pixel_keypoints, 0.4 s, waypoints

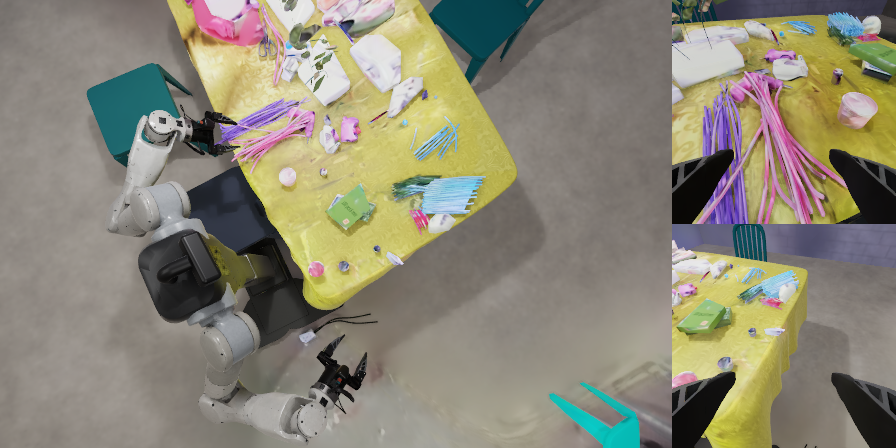R 49 372 1135, 50 -58 64, 78 62 -5, 82. L -361 -315 1337, 80 -2 60, 13 98 -13, 82. Camera 1429, 1 -11 -99

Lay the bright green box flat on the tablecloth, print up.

R498728510504663510530694510
